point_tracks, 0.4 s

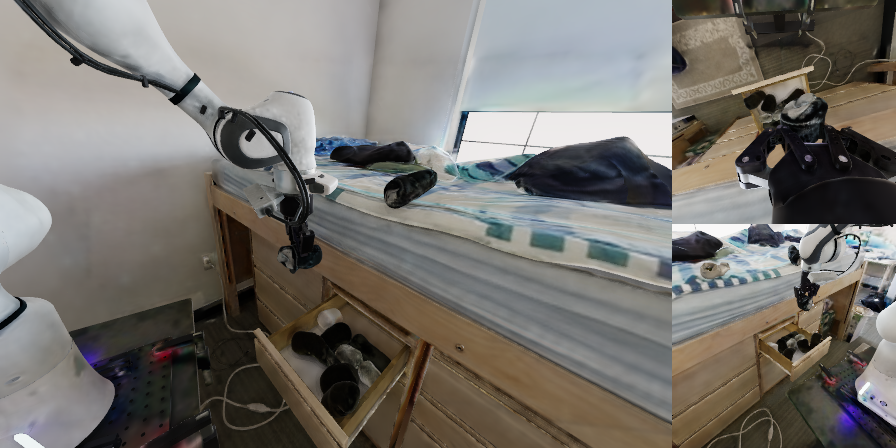R -92 76 559, -4 91 42, -48 -39 79, 46. Camera 120, 6 -92 -39
0: (297.0, 209.6, 0.509)
1: (303.7, 261.7, 0.533)
2: (294.4, 248.4, 0.585)

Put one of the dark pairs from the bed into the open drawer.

0: (302.1, 238.8, 0.526)
1: (305.6, 282.7, 0.568)
2: (301.8, 276.8, 0.588)
